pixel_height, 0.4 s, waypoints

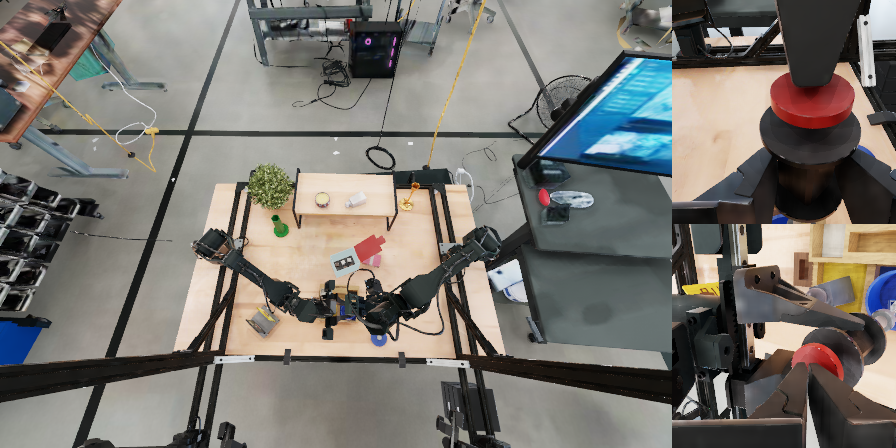R 50 827 87, -63 77 3, 77 63 -2, 0. L 43 878 88, 94 35 -2, -3 1 -100, 25. Camera 1037, 0 91 42, 100 0 0

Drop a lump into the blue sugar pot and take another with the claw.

R353310194500500500500 L350311157500500500485
